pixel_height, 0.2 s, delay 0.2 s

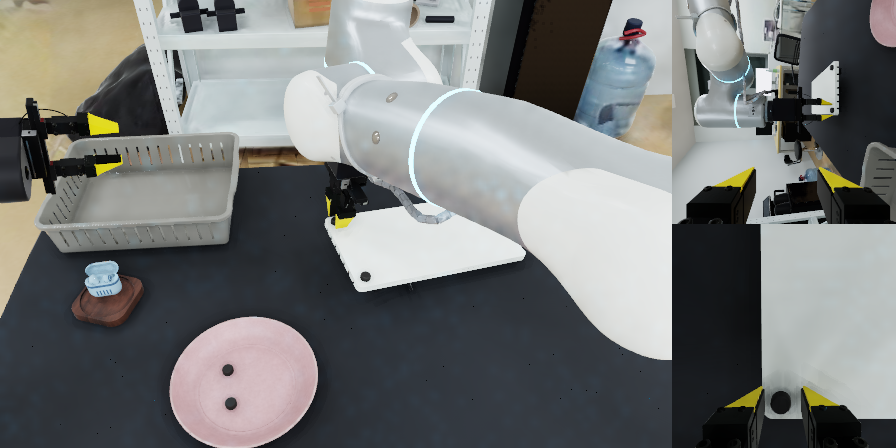R -7 630 667, -13 99 -5, 35 0 -94, 27. L -311 446 622, 93 17 33, -17 98 -5, 46. Camera 704, -1 70 72, 100 1 0

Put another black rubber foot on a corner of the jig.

R323214112501500499499 L112143259500500500501
